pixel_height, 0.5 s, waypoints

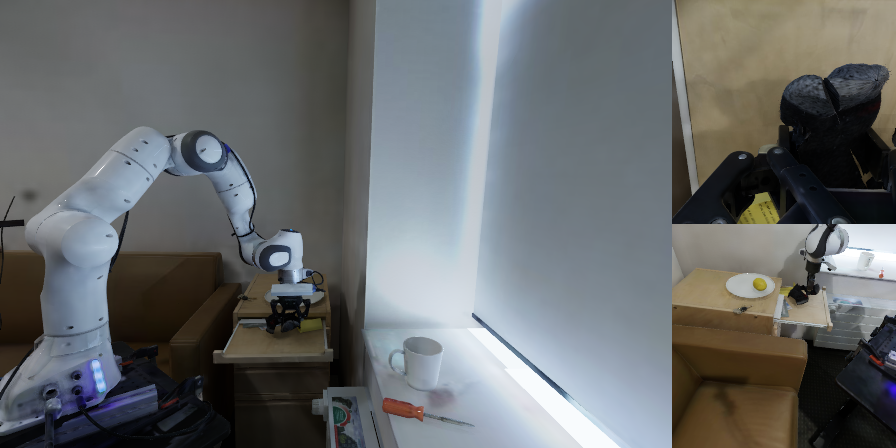R -152 519 1124, 0 100 1, -100 1 -7, 56. Camera 732, 0 13 99, 100 -2 0

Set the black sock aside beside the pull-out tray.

R290324220498501501460
